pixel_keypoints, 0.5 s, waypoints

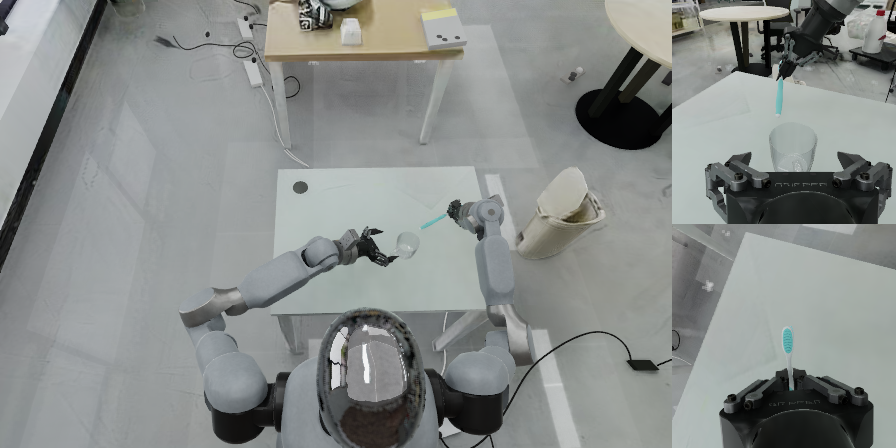R 402 -40 1424, -7 -4 100, 48 88 7, 6. L 183 65 1331, 77 -8 63, 45 78 -44, 101. Camera 1322, 1 -49 -87

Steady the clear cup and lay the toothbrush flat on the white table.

R625476549610487544612492541 L529536497565553495545506498
